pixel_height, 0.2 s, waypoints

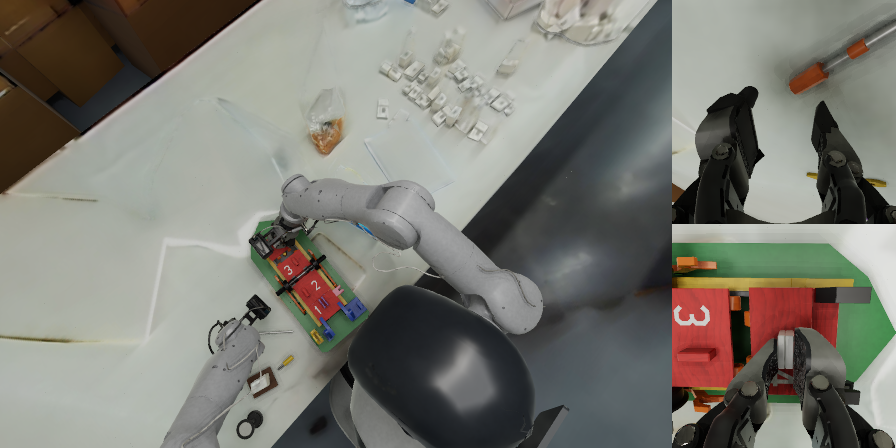R -180 1077 270, -39 87 -32, -64 -1 77, 11. L -305 1134 6, -31 94 11, 70 30 -65, 38. Camera 1186, 0 95 30, 100 0 0

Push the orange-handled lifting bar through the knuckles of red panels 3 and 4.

R278244108500500500489 L235334051506467500501
